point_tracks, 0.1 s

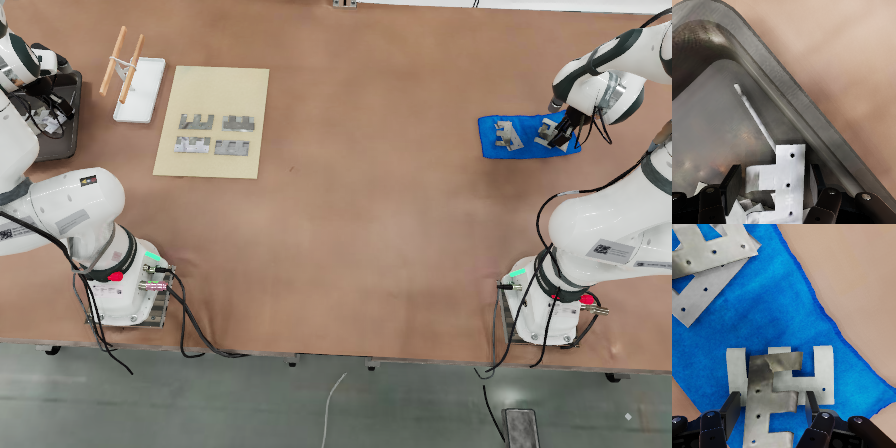R 660 -264 1250, -7 32 94, 51 -80 31, 61. L -827 -339 1254, -4 36 93, 86 49 -16, 63. Camera 1067, 2 -37 -93
0: (580.1, 113.6, 1.137)
1: (550.6, 146.5, 1.237)
2: (559.9, 126.6, 1.263)
10: (36.9, 85.1, 1.142)
11: (72.5, 118.1, 1.248)
12: (51.8, 105.7, 1.261)

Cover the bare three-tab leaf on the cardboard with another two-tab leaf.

0: (580.4, 113.7, 1.135)
1: (552.6, 142.9, 1.241)
2: (558.5, 130.2, 1.257)
10: (36.9, 85.1, 1.142)
11: (68.6, 115.7, 1.250)
12: (55.7, 108.0, 1.258)
